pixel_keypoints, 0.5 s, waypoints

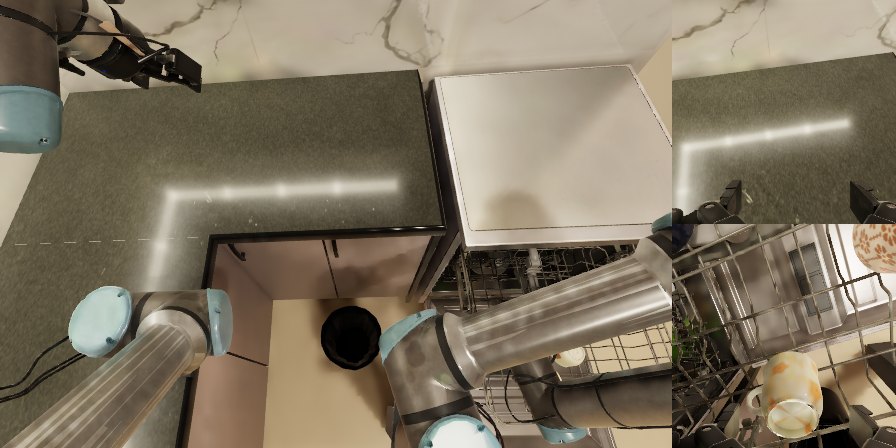R 441 296 995, -11 30 95, -31 89 -32, 88. L -269 -230 583, 12 -2 99, 99 11 -12, 88. Camera 1662, -7 -44 -89

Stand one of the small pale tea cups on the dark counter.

R671656543651630538644684539 L286242500
